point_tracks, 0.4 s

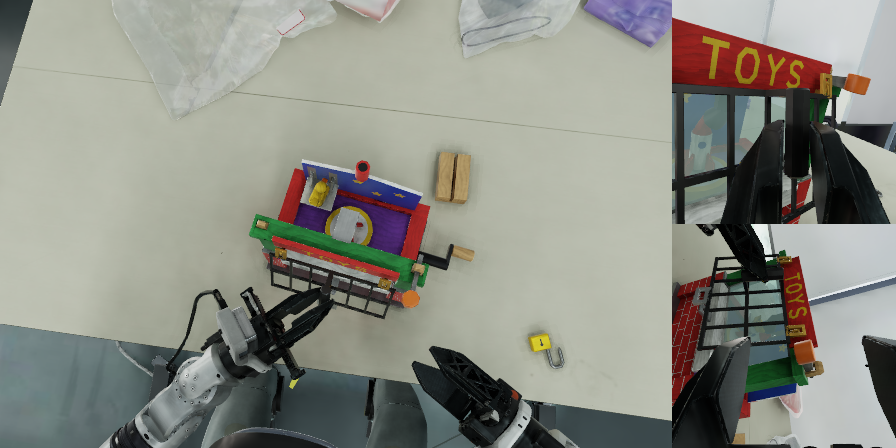R 98 145 612, -77 -62 18, 16 -45 -88, 59. L -16 86 666, 81 -57 -13, 48 77 -42, 12. Camera 837, 0 -24 -97
0: (525.0, 441.8, 0.591)
1: (419.5, 371.5, 0.647)
2: (442.4, 353.4, 0.577)
10: (238.5, 356.8, 0.682)
11: (328.6, 311.1, 0.660)
12: (315.5, 288.0, 0.673)

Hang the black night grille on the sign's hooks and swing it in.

0: (525.0, 441.8, 0.591)
1: (419.6, 371.5, 0.647)
2: (442.5, 353.4, 0.577)
10: (239.8, 353.5, 0.685)
11: (327.1, 303.6, 0.665)
12: (318.9, 289.1, 0.673)
